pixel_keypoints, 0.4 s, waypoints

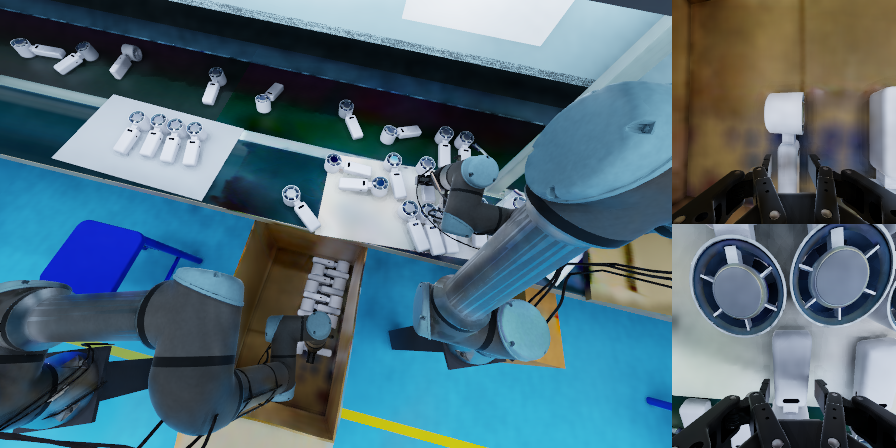R 320 -144 900, -4 -8 100, -100 -4 -5, 58. L -90 482 1009, -13 60 79, 18 -77 61, 50. Camera 769, 6 -42 -90

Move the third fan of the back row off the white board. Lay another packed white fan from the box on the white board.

R606434510595439507585438510 L479674508478679495476691519
